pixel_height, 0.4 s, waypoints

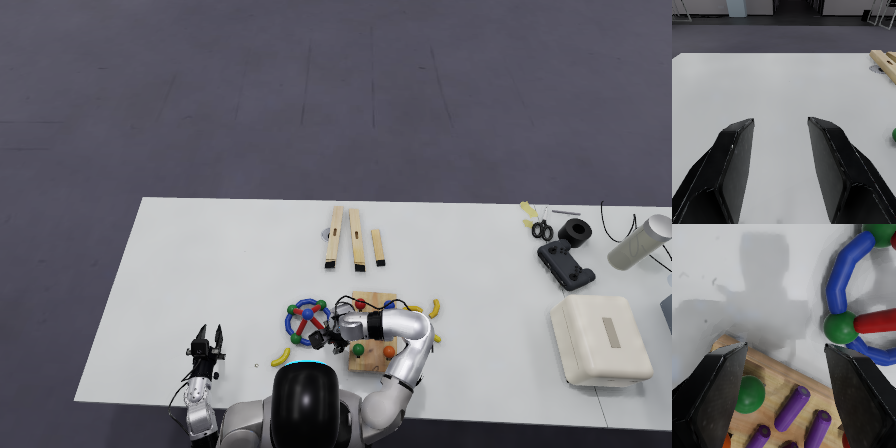R -8 1097 318, -15 99 -8, -42 1 91, 45. L -325 1049 343, -1 17 99, 100 -1 1, 33. Camera 1184, 0 84 54, 100 0 0

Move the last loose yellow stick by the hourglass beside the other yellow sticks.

R283355046490483518501 L212328136500500500501
